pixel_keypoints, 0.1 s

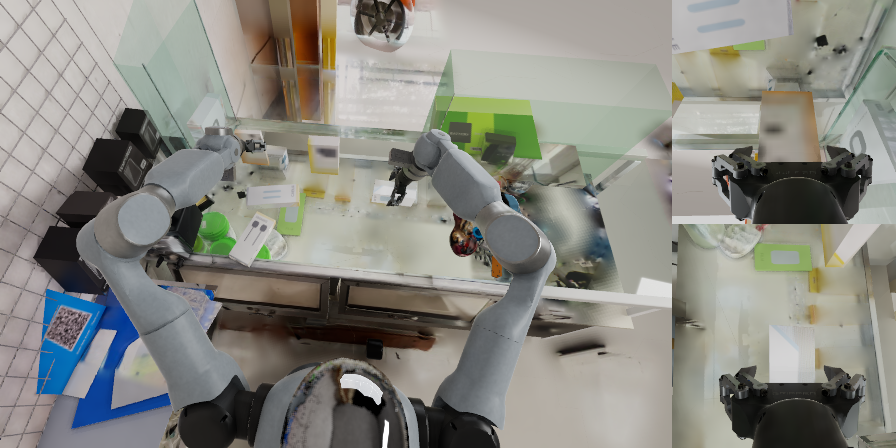R 176 -105 1163, -25 28 93, 14 -94 32, 93. L -290 -265 1143, 2 -28 96, -100 -6 0, 101. Camera 1038, 1 -44 -90

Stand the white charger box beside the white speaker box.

R566431501549478500552428502 L403385494393380495432383495
